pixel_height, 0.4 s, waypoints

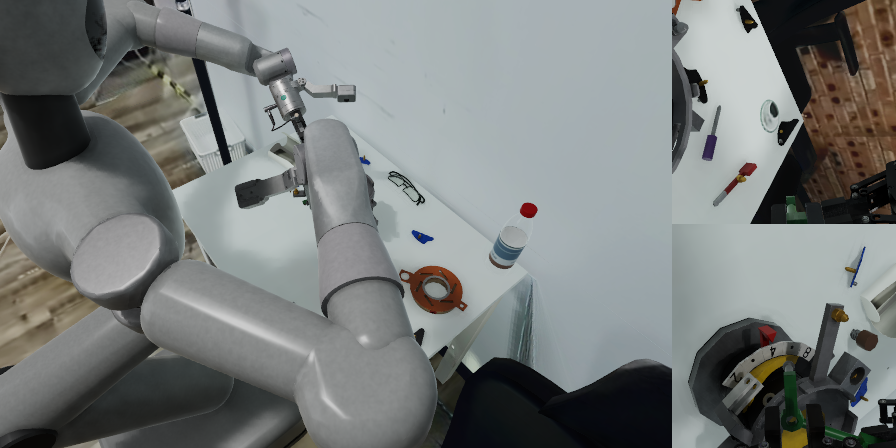R -53 635 582, -16 86 48, -30 -51 81, 14. L -35 629 657, 40 49 -77, 0 -84 -54, 10. Camera 878, 0 78 63, 100 0 0

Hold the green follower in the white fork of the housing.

R310197244500500500499 L306172250511506496490
